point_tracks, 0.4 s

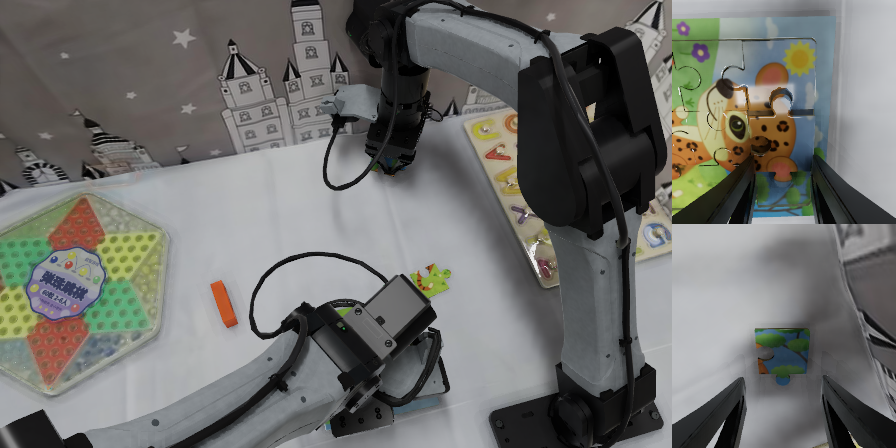R 86 -106 777, 1 45 89, 29 -86 43, 55. L 32 205 638, 17 42 89, 20 87 -45, 40. Camera 684, 0 -44 -90
0: (402.0, 98.6, 0.670)
1: (387.6, 172.7, 0.761)
2: (400.0, 132.5, 0.793)
10: (348.3, 376.3, 0.531)
11: (368.1, 418.0, 0.625)
12: (357.1, 368.0, 0.652)

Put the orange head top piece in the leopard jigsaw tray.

0: (402.0, 98.6, 0.670)
1: (387.4, 172.9, 0.761)
2: (400.1, 132.2, 0.793)
10: (348.1, 378.0, 0.530)
11: (368.7, 413.1, 0.626)
12: (359.8, 373.2, 0.648)
